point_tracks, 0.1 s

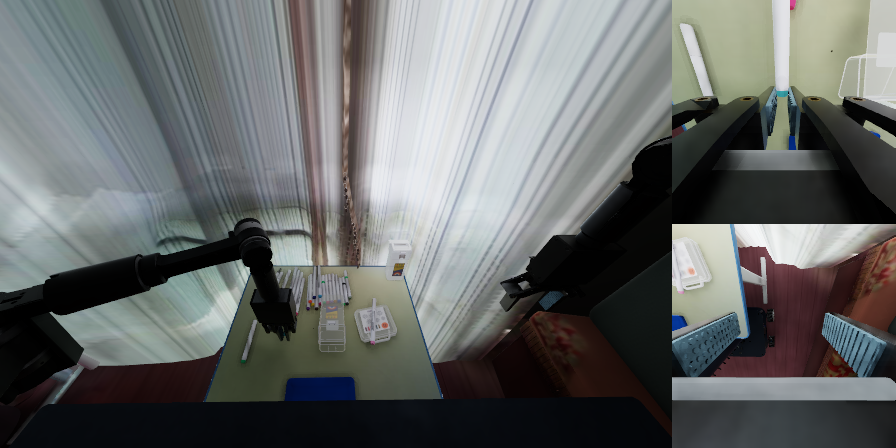R 433 191 499, 0 78 63, 100 -1 2, 84. L -152 331 645, 1 78 63, 100 -2 0, 12. Base. Camera 739, -1 -78 -63
0: (557.3, 273.8, 0.423)
1: (501.3, 307.1, 0.498)
2: (545.9, 306.5, 0.499)
10: (277.7, 314.0, 0.570)
11: (290.4, 334.8, 0.645)
12: (279.7, 334.9, 0.645)
base: (0.000, 0.000, 0.000)

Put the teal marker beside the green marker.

0: (557.2, 273.8, 0.423)
1: (501.2, 307.0, 0.498)
2: (545.8, 306.4, 0.499)
10: (267.4, 332.0, 0.541)
11: (280.7, 351.7, 0.616)
12: (271.3, 351.8, 0.616)
